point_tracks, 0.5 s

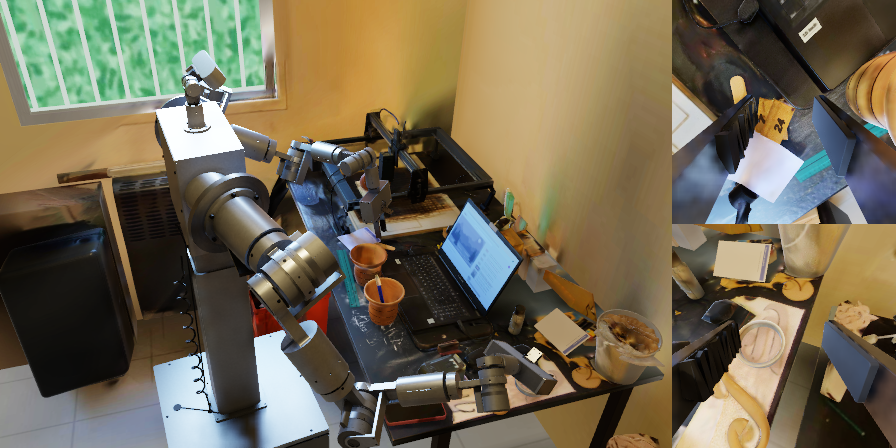R 539 388 1579, 63 24 74, 60 45 -66, 60. L 163 27 2147, 17 86 48, -44 50 -74, 40. Camera 1356, 0 -83 -56
0: (520.6, 367.0, 1.491)
1: (526.7, 360.8, 1.605)
2: (551.3, 379.3, 1.553)
10: (376.2, 202.3, 2.089)
11: (377.7, 235.7, 2.125)
12: (384.1, 227.2, 2.169)

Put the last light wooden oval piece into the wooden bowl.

0: (520.7, 367.0, 1.490)
1: (526.7, 360.8, 1.605)
2: (551.4, 379.3, 1.553)
10: (385.0, 208.3, 2.177)
11: (386.8, 240.3, 2.212)
12: (392.7, 232.0, 2.257)
